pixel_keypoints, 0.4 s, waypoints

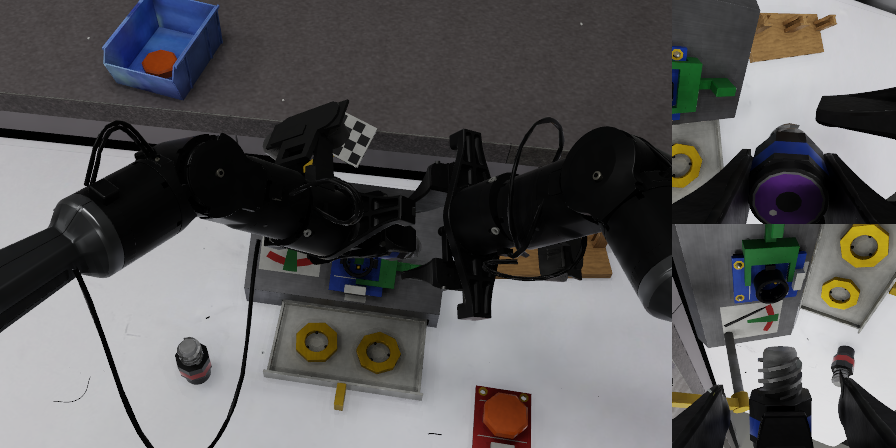R 75 15 665, -52 22 82, 0 97 -26, 56. L 47 15 671, 68 21 70, 73 -15 -67, 34. Camera 758, 0 -58 -81

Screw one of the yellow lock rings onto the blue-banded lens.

R656506511581499523601623526 L367446468477480503460486468
